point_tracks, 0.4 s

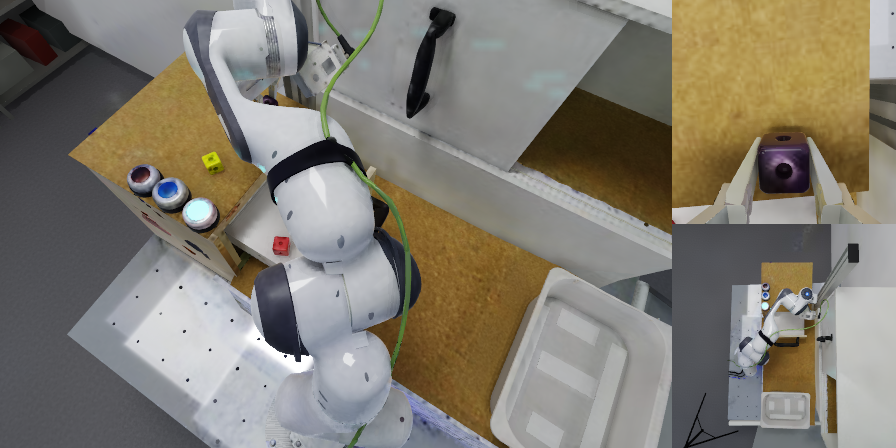R -159 -271 833, -15 33 93, 60 -72 35, 35. Camera 926, 1 -44 -90
0: (264.4, 67.3, 0.721)
1: (258.2, 113.2, 0.823)
2: (274.4, 98.6, 0.843)

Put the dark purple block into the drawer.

0: (272.4, 86.7, 0.703)
1: (270.2, 126.1, 0.811)
2: (276.3, 120.7, 0.818)
